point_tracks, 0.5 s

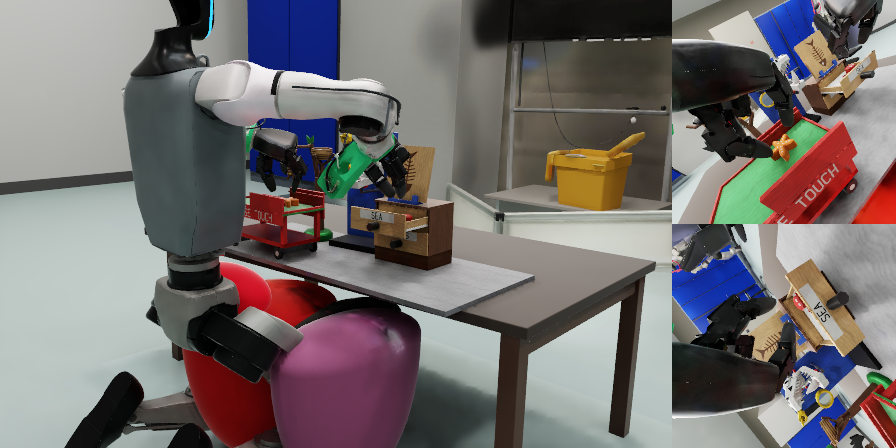R 112 -58 1190, 65 69 32, -40 -5 91, 30, tips 3 66 133, 1 105 126, -42 41 60. L -111 -78 1344, 16 86 49, -92 -5 39, 39, tips 3 -61 131, -1 -109 127, -42 -40 59. Camera 352, 0 -98 -20
0: (355.0, 146.2, 1.151)
1: (402.3, 192.9, 1.167)
2: (389.3, 192.8, 1.213)
3: (0.003, 0.066, 0.133)
4: (0.001, 0.105, 0.126)
5: (-0.042, 0.041, 0.060)
10: (272.1, 134.7, 1.286)
11: (271.5, 186.8, 1.356)
12: (296.2, 187.6, 1.333)
13: (0.003, -0.061, 0.131)
14: (-0.001, -0.109, 0.127)
15: (-0.042, -0.040, 0.059)

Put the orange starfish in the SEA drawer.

0: (355.0, 146.2, 1.151)
1: (403.2, 193.0, 1.164)
2: (388.4, 192.8, 1.216)
3: (0.004, 0.067, 0.133)
10: (275.0, 146.6, 1.297)
11: (272.3, 197.0, 1.370)
12: (299.0, 198.8, 1.345)
